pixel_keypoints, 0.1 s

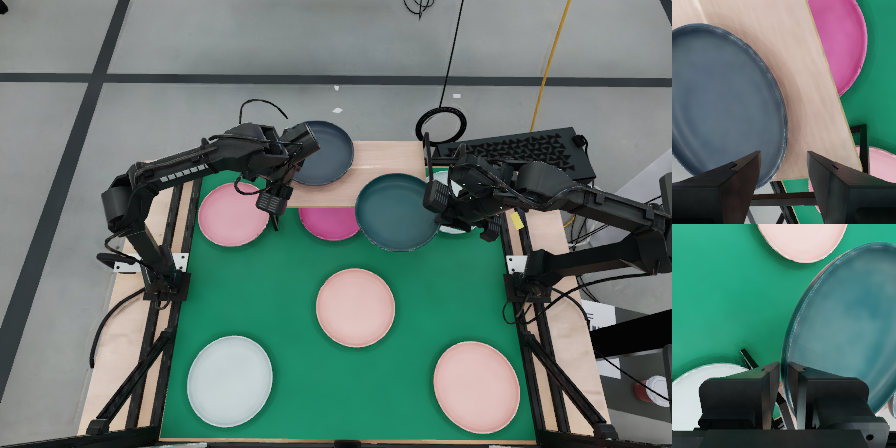R 232 -6 878, -44 25 86, -86 -41 -31, 6. L -100 -108 922, 16 5 99, -36 93 1, 36. Camera 1013, 0 -41 -91

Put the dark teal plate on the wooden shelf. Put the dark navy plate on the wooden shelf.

R625457512593476515588468520 L442417500452450500463413500
